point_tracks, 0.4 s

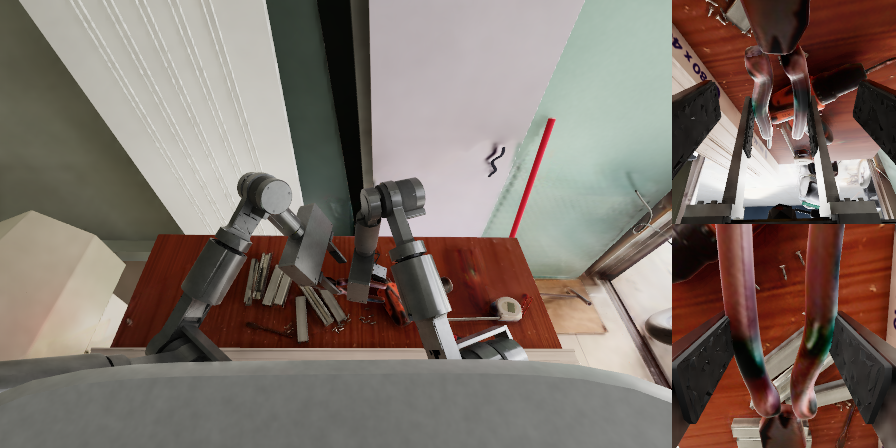R 61 160 807, 0 62 78, -20 77 -61, 51. L 3 124 788, 50 61 62, 20 -77 60, 78. Base. Head 0 51. Camera 855, 0 -61 -79
0: (363.2, 262.5, 0.713)
1: (362.2, 275.4, 0.829)
2: (357.8, 300.5, 0.786)
10: (310.6, 246.9, 0.714)
11: (341.0, 257.7, 0.817)
12: (333.1, 292.3, 0.759)
base: (0.000, 0.000, 0.000)
head: (0.000, 0.899)

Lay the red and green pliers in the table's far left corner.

0: (363.3, 262.4, 0.714)
1: (360.9, 282.2, 0.817)
2: (359.1, 293.0, 0.798)
10: (317.1, 256.8, 0.738)
11: (345.4, 267.1, 0.840)
12: (338.6, 299.0, 0.785)
